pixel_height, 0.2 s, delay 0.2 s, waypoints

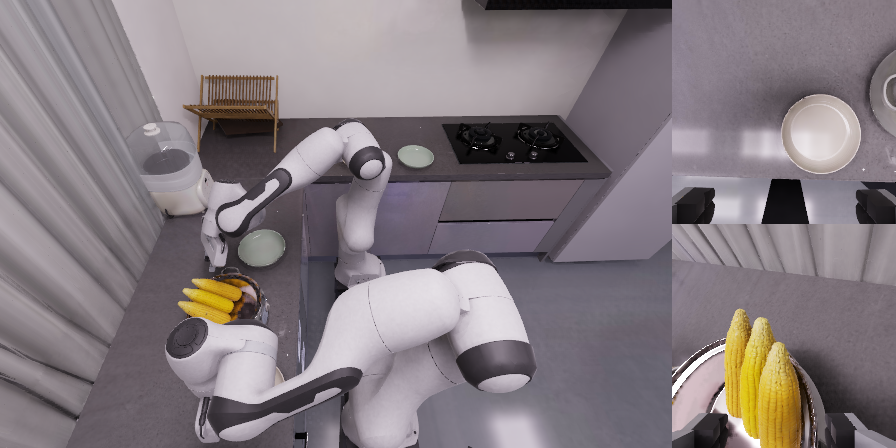R -418 891 644, -30 82 -49, -51 30 81, 55. L -246 796 219, -2 100 -2, -5 2 100, 78. Camera 1119, 0 74 68, 100 0 0

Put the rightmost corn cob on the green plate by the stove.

R208276187500500499501
